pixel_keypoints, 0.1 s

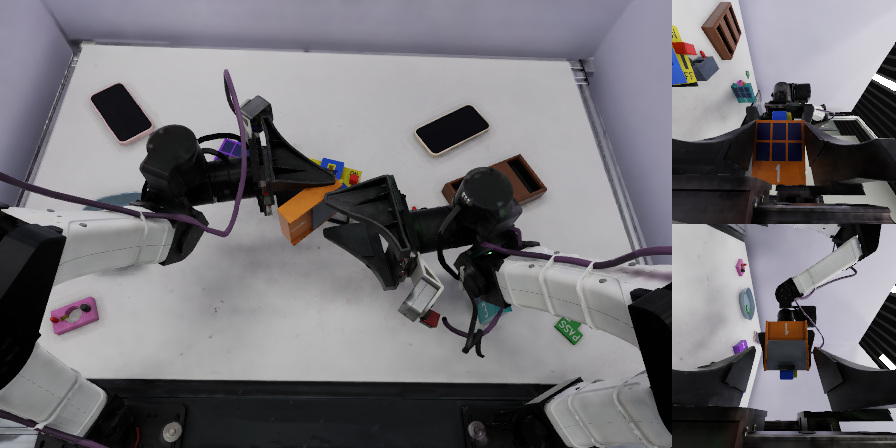R -2 -3 557, -98 17 -11, 3 -43 -90, 95. L -16 -46 573, 98 -15 11, 3 -42 -90, 72. Camera 698, 3 -44 -90

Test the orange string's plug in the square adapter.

R586474500497523503499464496 L399470503488435540488464473
